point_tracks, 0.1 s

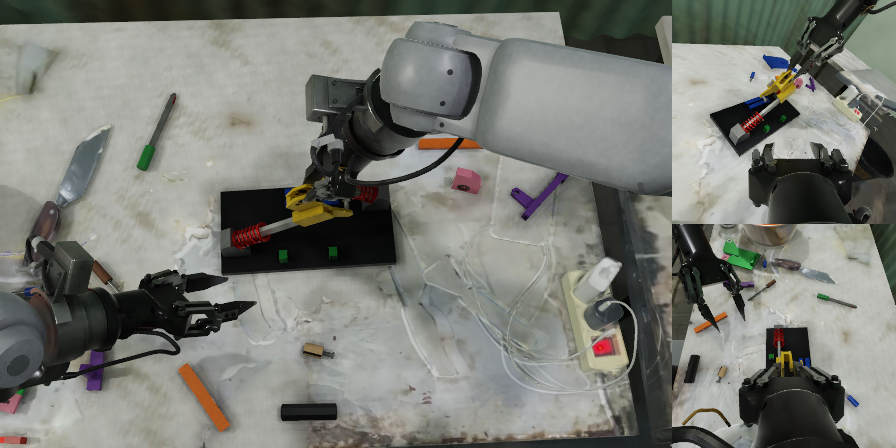R -37 -40 900, -42 33 84, -6 -94 34, 18. L -129 86 891, 71 -9 70, 66 43 -61, 61. Camera 996, 0 -35 -94
0: (348.0, 153.8, 0.799)
1: (307.6, 206.8, 0.894)
2: (306.2, 179.0, 0.907)
10: (149.6, 309.0, 0.807)
11: (253.2, 308.3, 0.867)
12: (216.4, 277.3, 0.916)

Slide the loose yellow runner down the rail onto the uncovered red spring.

0: (344.7, 155.6, 0.802)
1: (304.3, 201.5, 0.899)
2: (303.6, 187.1, 0.906)
10: (149.6, 308.8, 0.807)
11: (253.6, 308.5, 0.866)
12: (216.1, 277.0, 0.917)
